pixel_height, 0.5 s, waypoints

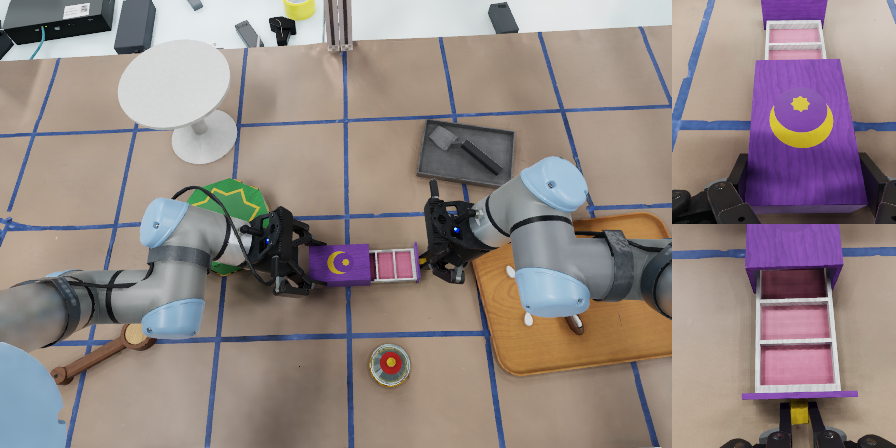R 128 773 264, -42 91 -2, -4 1 100, 12. L -68 767 258, 71 71 2, 2 0 -100, 71. Camera 796, -5 91 41, 100 5 0

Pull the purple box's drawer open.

R439261025501501501521 L322265029500500500481
